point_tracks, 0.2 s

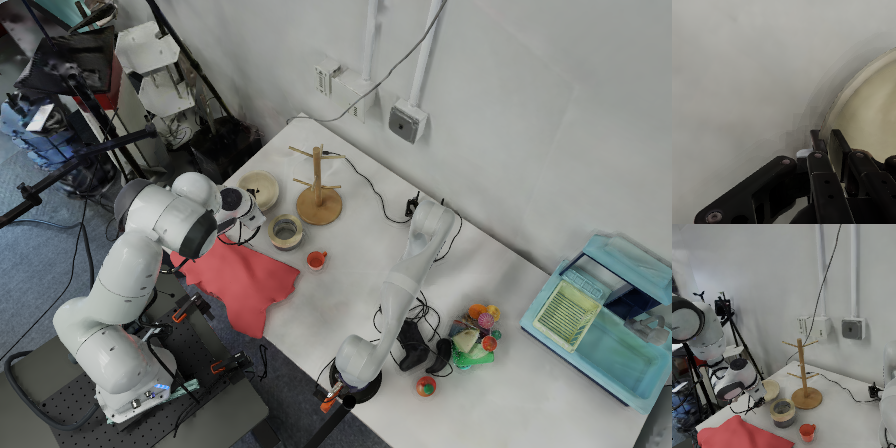R -296 -52 1661, 2 6 100, 9 -99 5, 10. Camera 1484, 1 -45 -89
0: (246.2, 206.4, 1.541)
1: (253.0, 213.7, 1.660)
2: (253.8, 205.4, 1.662)

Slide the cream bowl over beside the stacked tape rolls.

0: (242.9, 216.1, 1.520)
1: (250.1, 222.7, 1.639)
2: (250.8, 214.6, 1.641)
